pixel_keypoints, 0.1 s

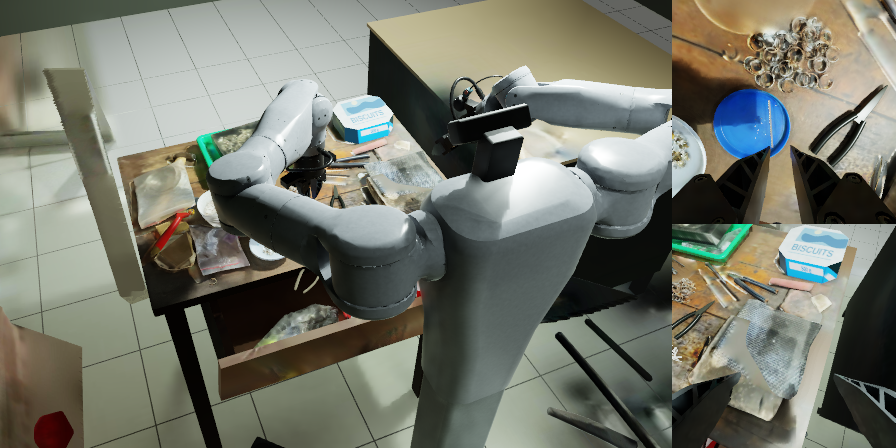R 253 -180 1393, -41 26 87, 74 -46 49, 78. L -54 -54 1388, 1 72 70, 74 -47 48, 17. Camera 984, 0 -72 -69

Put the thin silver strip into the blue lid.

R644349500597395499626367501 L470415509477472508467480510
